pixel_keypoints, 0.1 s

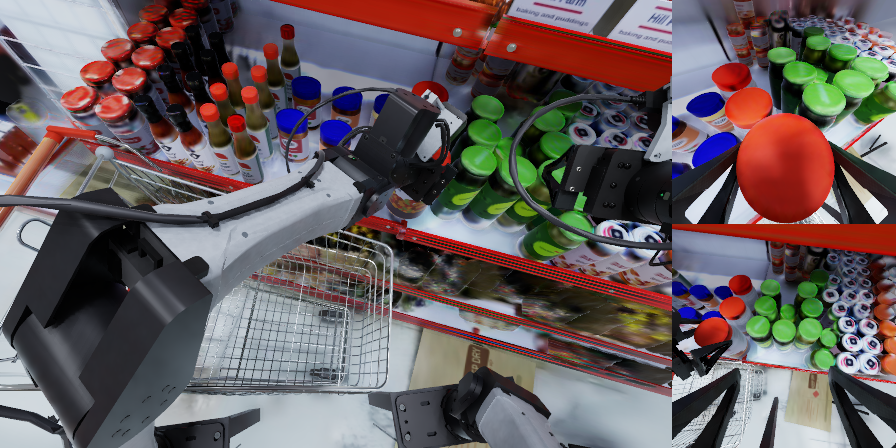R 309 -57 382, 6 -29 95, 99 13 -2, 93. L 152 -110 535, 59 -26 77, 68 66 -30, 82. Camera 583, 6 -46 -88

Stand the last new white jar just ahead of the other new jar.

R846466492697425489791441500 L555430559598425564571396535
